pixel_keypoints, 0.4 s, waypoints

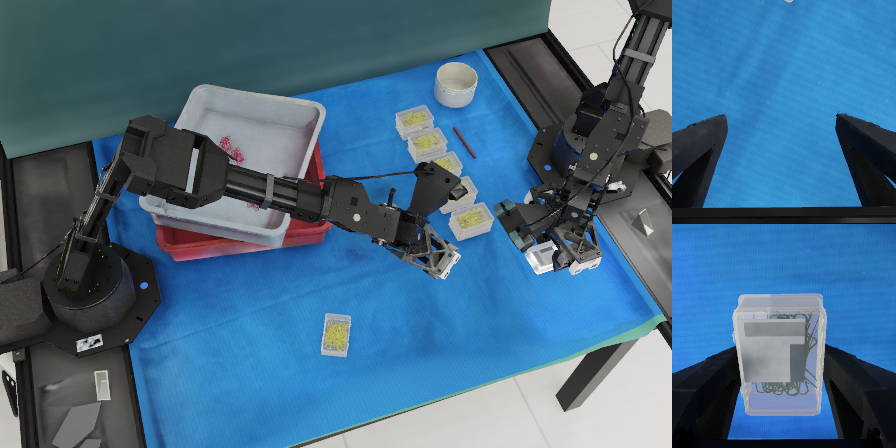R 358 52 1128, -1 57 82, -34 -77 54, 41. L 151 39 1143, 40 17 90, 73 54 -42, 63. Camera 1039, 1 -57 -82

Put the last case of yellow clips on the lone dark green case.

R683462522669536530657500521 L510619421546619448493599429
